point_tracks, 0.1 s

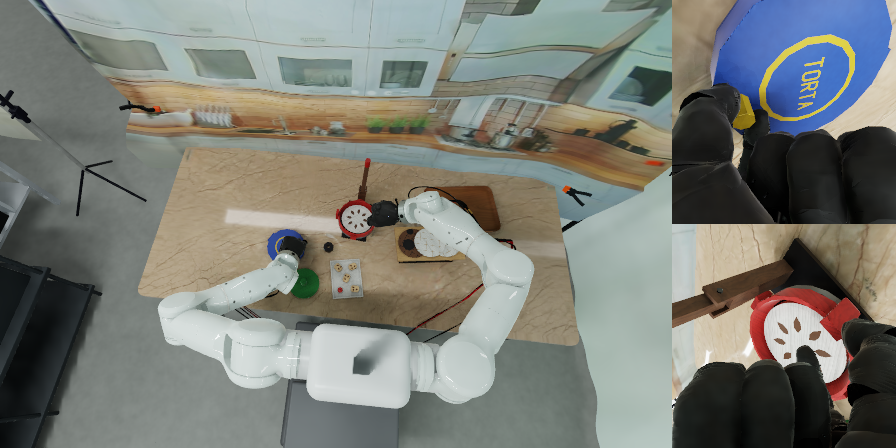R 160 -23 1304, 3 16 99, 98 20 -7, 30, tips -30 -114 187, -12 -158 201, -24 -119 108, -11 -113 98, 0 -120 88. L -145 112 1361, 0 42 91, -4 -91 42, 13, tips -33 141 198, -28 154 190, -32 128 106, -16 126 95, -5 130 83. Camera 1332, 1 -40 -92
0: (382.2, 211.4, 1.186)
1: (372.4, 216.4, 1.306)
2: (385.8, 219.0, 1.302)
3: (-0.030, -0.114, 0.187)
4: (-0.012, -0.158, 0.201)
5: (-0.024, -0.119, 0.108)
6: (-0.011, -0.113, 0.098)
7: (0.000, -0.120, 0.088)
10: (295.2, 241.4, 1.252)
11: (298.6, 248.9, 1.368)
12: (298.6, 256.9, 1.355)
13: (-0.033, 0.141, 0.198)
14: (-0.028, 0.154, 0.190)
15: (-0.032, 0.128, 0.106)
16: (-0.016, 0.126, 0.095)
17: (-0.005, 0.130, 0.083)

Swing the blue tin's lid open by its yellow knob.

0: (382.3, 211.4, 1.186)
1: (372.6, 216.4, 1.306)
2: (385.7, 219.0, 1.302)
3: (-0.031, -0.113, 0.188)
10: (290.9, 237.2, 1.242)
11: (297.6, 247.9, 1.353)
12: (297.5, 253.9, 1.341)
13: (-0.034, 0.141, 0.198)
